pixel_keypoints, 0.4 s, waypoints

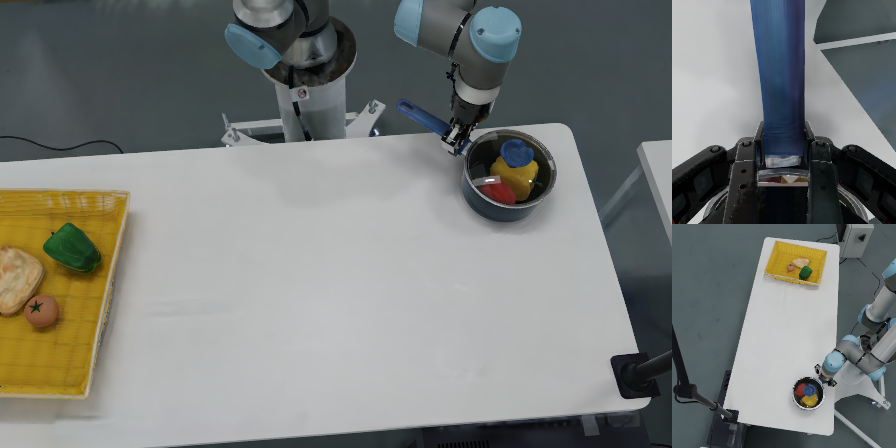R 244 -161 1125, 1 44 90, 60 -72 34, 35. Camera 1020, -2 -44 -90

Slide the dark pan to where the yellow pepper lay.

R641318501626380506632370496
